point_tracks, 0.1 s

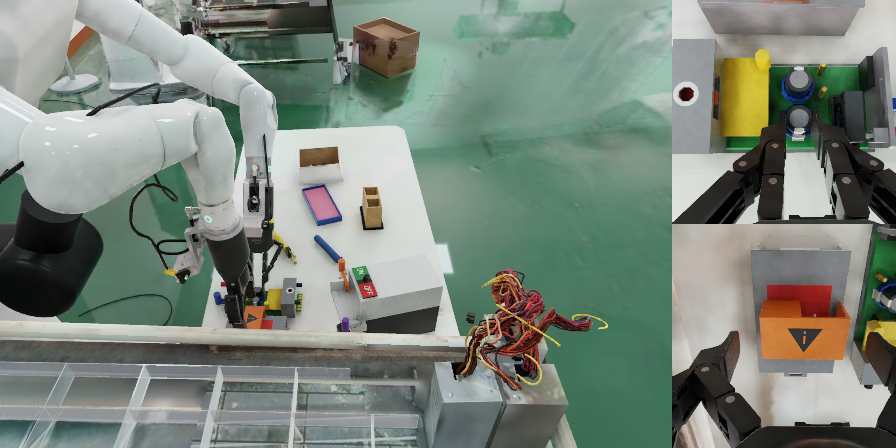R -180 186 1002, 7 77 64, 3 -64 77, 92. L -180 149 1140, -1 100 6, -100 -1 0, 19. Camera 876, -1 -77 -64
0: (236.1, 273.9, 0.925)
1: (242.9, 337.7, 0.959)
2: (252.0, 294.6, 1.045)
10: (258.3, 236.8, 1.133)
11: (249.5, 288.4, 1.140)
12: (266.5, 288.7, 1.140)

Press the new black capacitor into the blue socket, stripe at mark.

0: (236.2, 273.9, 0.925)
1: (242.9, 337.7, 0.959)
2: (252.1, 294.5, 1.045)
10: (258.1, 237.2, 1.134)
11: (253.4, 288.8, 1.142)
12: (262.1, 288.9, 1.142)
